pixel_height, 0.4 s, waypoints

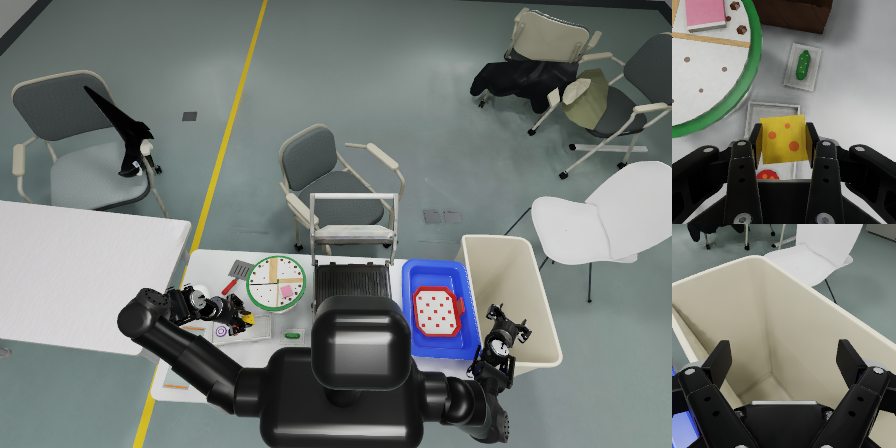R 668 1272 464, 59 44 68, 75 1 -66, 87. L -271 1245 422, 44 89 10, 21 1 -98, 40. Camera 1423, 2 84 55, 100 -2 0

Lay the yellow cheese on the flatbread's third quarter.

R513313150500500500501 L257308178499488500460
